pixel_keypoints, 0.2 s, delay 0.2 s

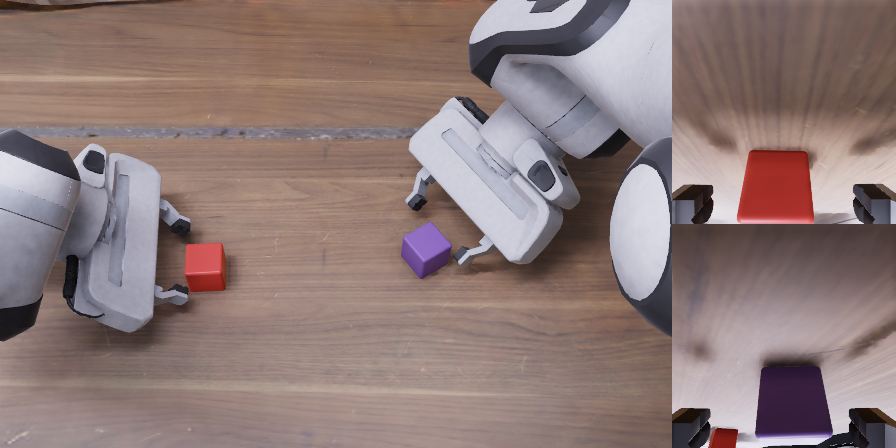R 121 4 910, -63 71 31, 54 69 -48, 78. L -178 39 890, 75 33 58, -8 -82 57, 78. Camera 795, 0 -56 -83

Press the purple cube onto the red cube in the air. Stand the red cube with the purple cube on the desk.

R668413499572483501622573503 L259509509357508508353618510
